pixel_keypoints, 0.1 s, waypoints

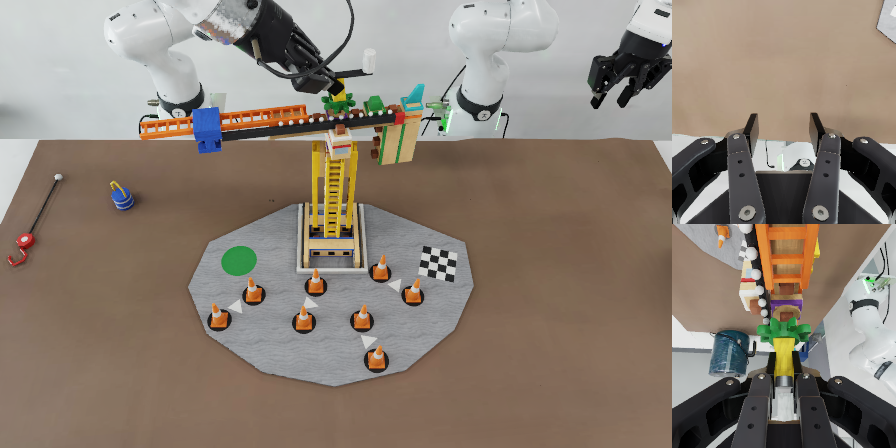R -4 -213 725, 67 31 67, -19 -80 56, 16. L 512 -230 899, -4 59 81, -99 6 -8, 50. Camera 890, 3 -59 -81

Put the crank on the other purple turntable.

R436223503498297508495284496 L806233500754319500788317500
